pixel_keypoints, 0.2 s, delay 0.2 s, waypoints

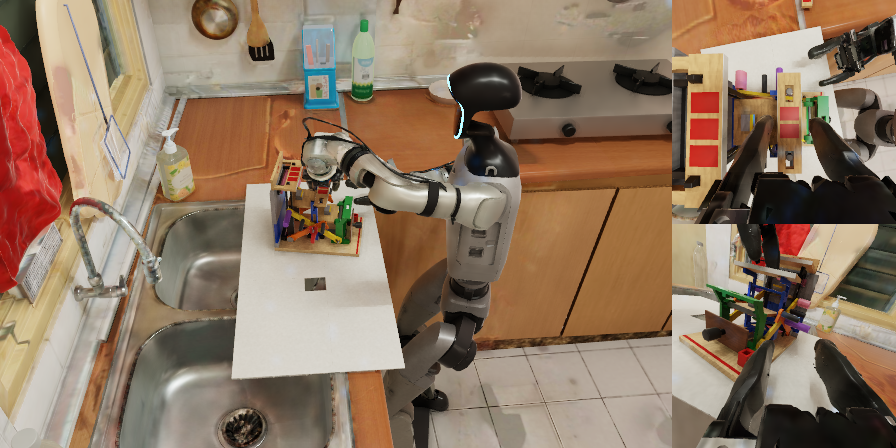R 47 -77 1430, -94 14 -31, -31 -76 57, 44. L -28 -86 1298, 6 34 94, 99 8 -9, 39. Camera 919, 0 -77 -64

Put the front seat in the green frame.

R557439506522469503510437501 L481401480501439482472436482
